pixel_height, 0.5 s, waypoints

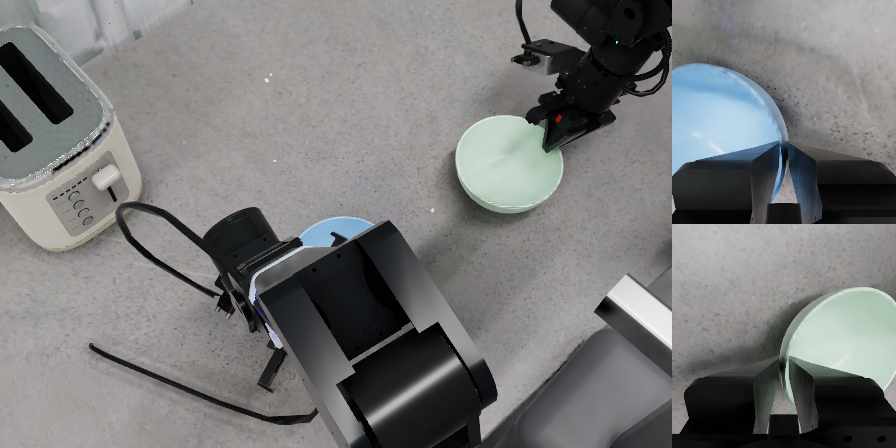R 262 883 538, -28 95 -17, -82 -33 -46, 8. L -17 884 317, 19 94 27, -47 33 -82, 7. Camera 943, 0 90 44, 100 0 0

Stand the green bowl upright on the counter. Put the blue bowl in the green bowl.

R567132102499500500492 L327310101500500500493
